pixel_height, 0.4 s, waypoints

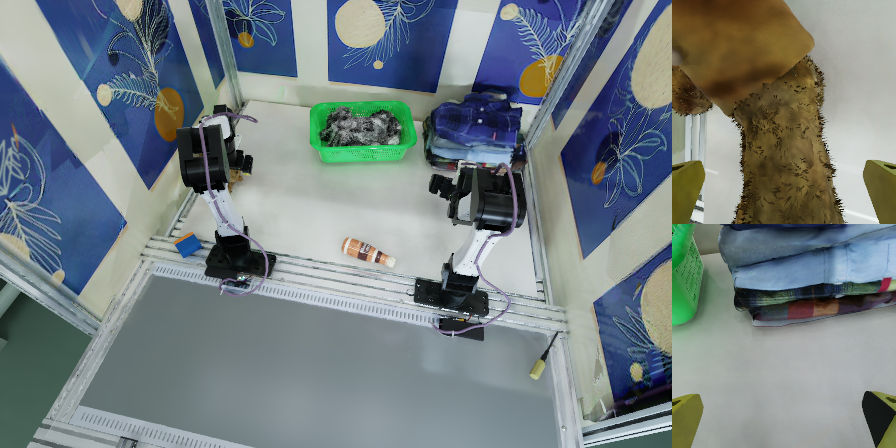R 373 897 826, 10 45 89, 98 13 -17, 93. L -355 887 873, -18 95 24, 98 19 -2, 93. Camera 981, 0 81 59, 100 0 0

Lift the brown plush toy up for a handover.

R452182084 L230170094501500500460
